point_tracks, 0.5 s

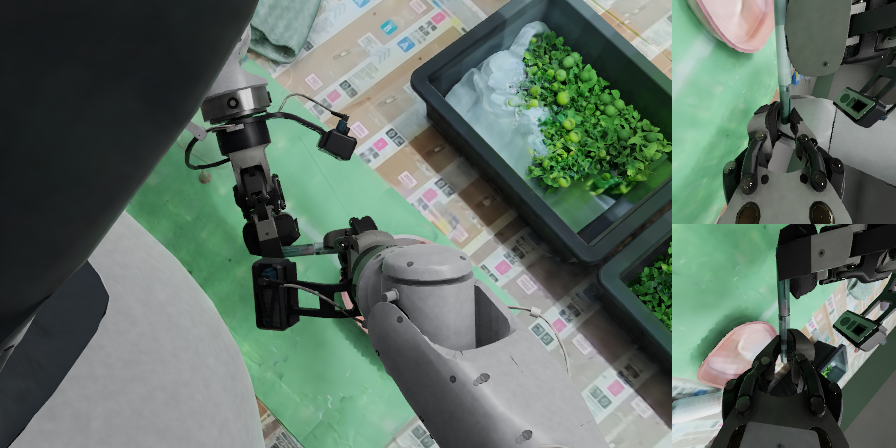R 12 27 880, -27 -18 95, -6 -98 -21, 7. L -70 27 881, 25 96 11, 9 10 -99, 13. Camera 941, 0 -35 -94
0: (381.3, 274.5, 0.767)
1: (347.4, 260.1, 0.883)
2: (345.9, 236.5, 0.878)
10: (244.9, 143.1, 0.867)
11: (273.6, 249.7, 0.865)
12: (273.3, 246.1, 0.897)

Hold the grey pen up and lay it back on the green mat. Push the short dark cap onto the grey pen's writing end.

0: (361.8, 276.2, 0.766)
1: (328.2, 259.5, 0.881)
2: (327.0, 242.0, 0.877)
10: (259.3, 141.3, 0.866)
11: (288.5, 247.2, 0.869)
12: (288.2, 245.0, 0.889)
